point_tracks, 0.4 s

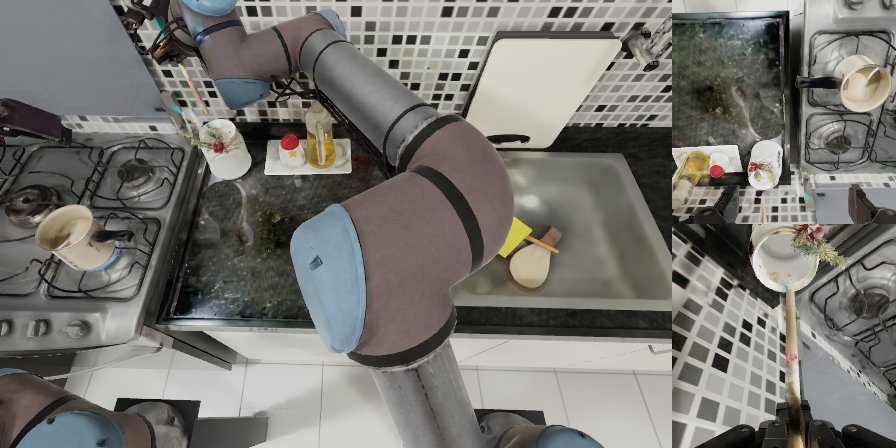R -331 -355 722, -53 -11 84, -70 62 -35, 12. L -400 -115 459, 3 3 100, -100 -4 3, 88. Camera 944, -1 -48 -88
0: (187.4, 34.4, 0.621)
1: (184.8, 51.1, 0.728)
2: (171.5, 58.0, 0.716)
10: (-74.4, 102.8, 0.339)
11: (-3.4, 136.0, 0.461)
12: (74.9, 138.8, 0.457)

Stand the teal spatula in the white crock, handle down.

0: (185.8, 31.0, 0.632)
1: (178.3, 48.5, 0.734)
2: (170.3, 52.9, 0.727)
